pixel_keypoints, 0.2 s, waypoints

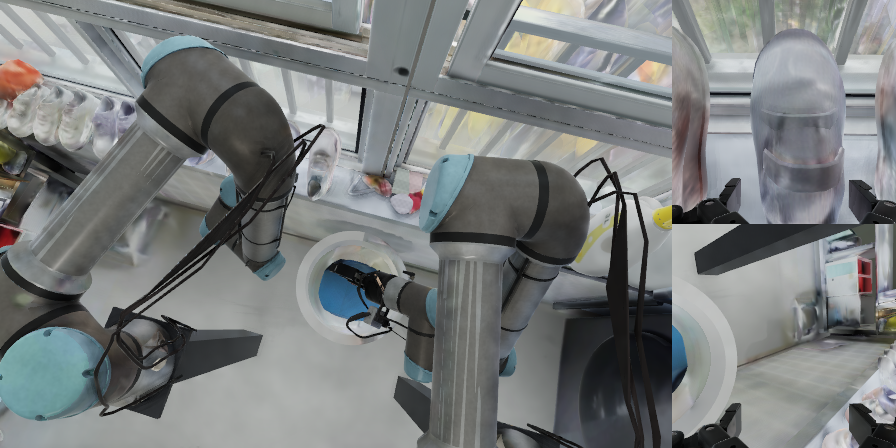R 17 129 970, -65 -15 74, -62 -45 -64, 88. L -173 -164 1107, 14 -29 95, 97 25 -7, 87. Camera 1097, 0 -27 -96

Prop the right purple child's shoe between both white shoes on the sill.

R540593500517584498495563503 L426430476459426478421412479
